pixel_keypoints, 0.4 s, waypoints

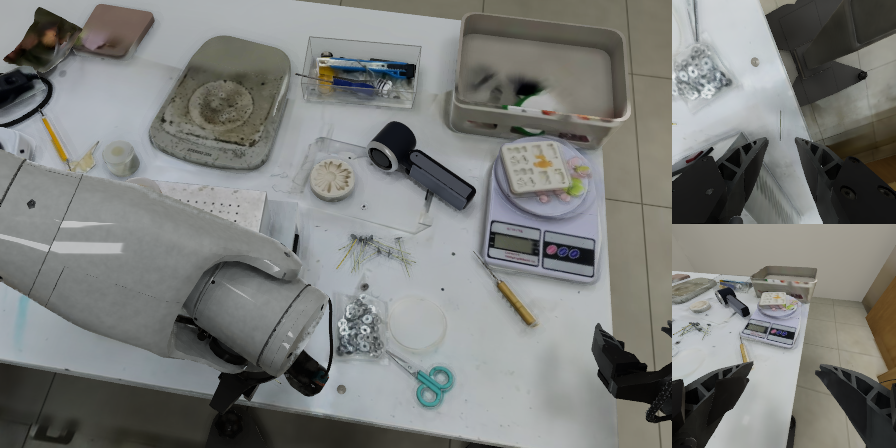R 343 126 690, -9 -44 90, 100 -6 7, 79. L -90 166 719, -10 40 91, -53 75 -39, 32. Camera 770, 0 -47 -89

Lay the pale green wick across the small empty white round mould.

L430686546419742541441694538
